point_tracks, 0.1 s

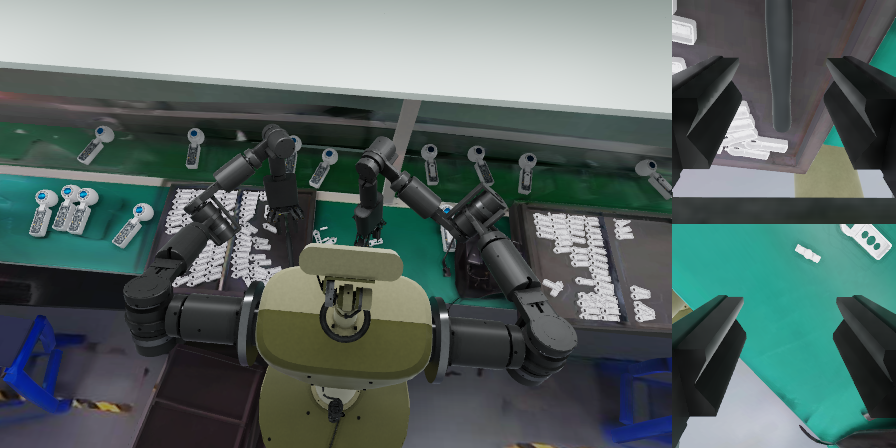R 109 58 1236, 10 56 82, 63 -67 39, 44. L -159 17 1303, 4 77 63, 99 -12 8, 41. Camera 1249, 2 -48 -88
0: (369.8, 220.8, 1.138)
1: (364.7, 249.8, 1.224)
2: (376.9, 235.6, 1.249)
10: (282.8, 199.5, 1.227)
11: (296.8, 228.0, 1.305)
12: (278.2, 230.3, 1.300)

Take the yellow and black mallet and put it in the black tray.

0: (369.8, 220.8, 1.138)
1: (364.6, 249.9, 1.224)
2: (377.0, 235.5, 1.249)
10: (282.8, 199.5, 1.224)
11: (296.9, 227.7, 1.304)
12: (277.9, 230.0, 1.299)
